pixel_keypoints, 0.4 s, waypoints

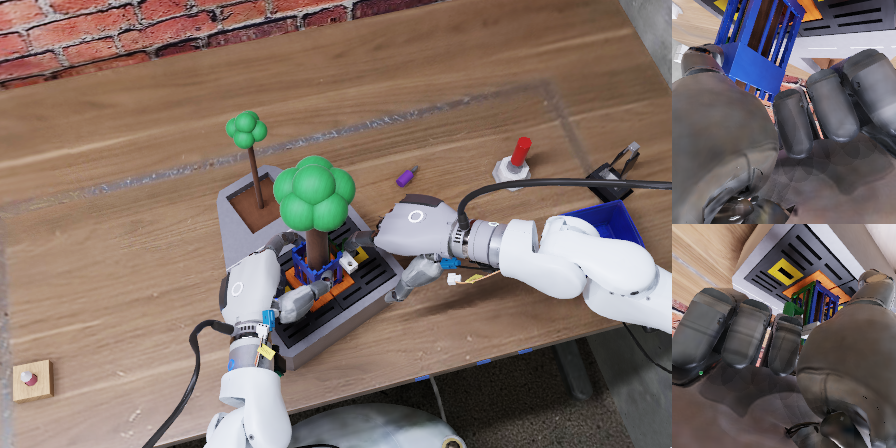R 61 70 1057, -25 46 85, 62 75 -22, 73, tips -68 -124 232, -66 -211 233, -26 -148 133, -5 -150 127, 11 -158 120. L -34 58 1054, 52 -5 86, -64 -69 35, 51, tips -78 139 218, -78 202 218, -34 149 119, -15 153 120, 4 157 115. Camera 1112, 0 -46 -89

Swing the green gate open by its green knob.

R570500511523520510565594509i500500500 L427573500472551493482569507t500500500i500499500
